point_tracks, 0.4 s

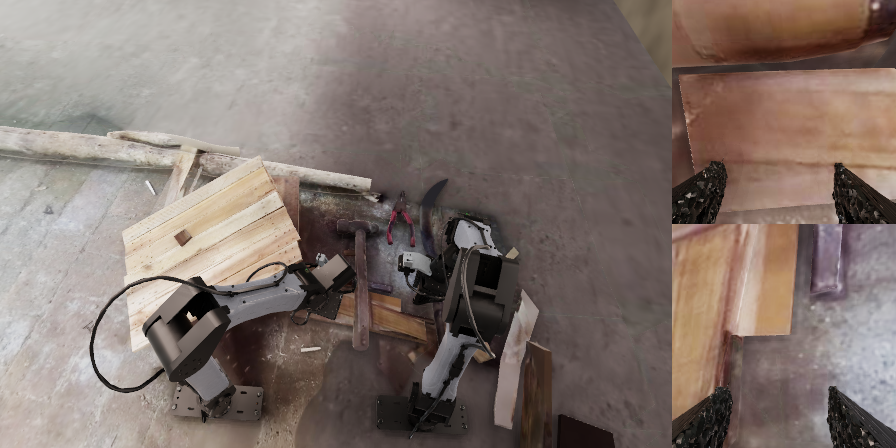R 209 177 1003, -42 65 63, 16 -63 76, 54. L -40 197 987, 5 27 96, 95 28 -13, 62. Camera 977, 2 -55 -83
0: (445.7, 266.0, 0.927)
1: (417.7, 304.7, 0.975)
2: (417.8, 282.5, 1.031)
10: (315.3, 297.5, 0.872)
11: (335.7, 306.9, 0.982)
12: (305.0, 297.1, 0.993)

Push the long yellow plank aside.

0: (445.9, 267.4, 0.921)
1: (417.0, 307.0, 0.964)
2: (416.9, 284.9, 1.023)
10: (315.9, 295.6, 0.867)
11: (337.6, 304.5, 0.976)
12: (306.5, 294.8, 0.988)
